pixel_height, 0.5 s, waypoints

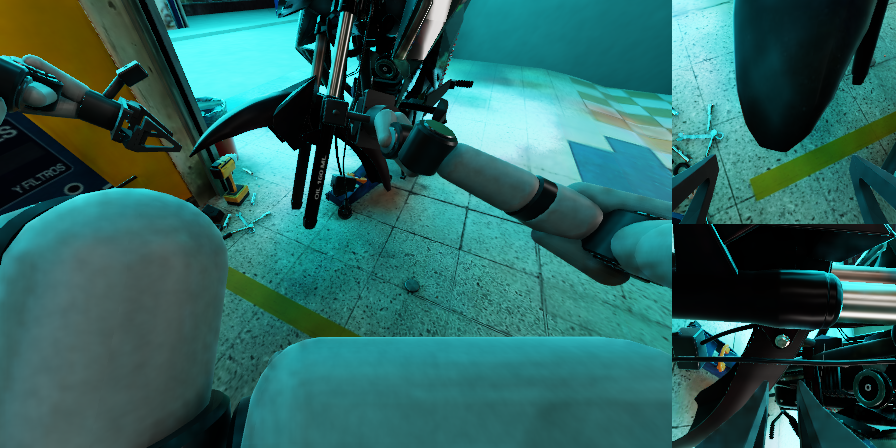R 46 218 537, -37 32 87, 17 -90 40, 18. L -368 239 482, 58 71 40, 62 -6 -78, 89. Base. Camera 819, 0 73 69, 100 0 0

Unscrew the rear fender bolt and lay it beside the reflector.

R345120584497499501501 L170140580500500500501 B500500500
